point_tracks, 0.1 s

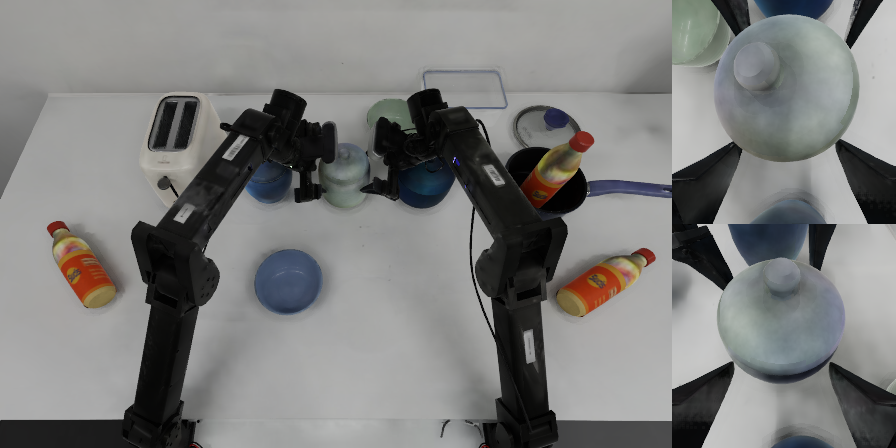R 68 -114 807, -65 23 73, 13 -91 40, 88. L -32 -115 811, 45 16 88, 2 98 -19, 88. Camera 758, -1 -44 -90
0: (411.2, 151.5, 0.720)
1: (364.9, 193.5, 0.786)
2: (369.7, 151.3, 0.829)
10: (291.2, 153.2, 0.706)
11: (321.7, 195.1, 0.801)
12: (321.2, 148.1, 0.822)

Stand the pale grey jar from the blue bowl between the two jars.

0: (409.3, 152.1, 0.721)
1: (362.6, 194.2, 0.783)
2: (366.7, 152.1, 0.827)
10: (293.8, 154.1, 0.705)
11: (325.3, 196.3, 0.798)
12: (325.3, 149.2, 0.820)
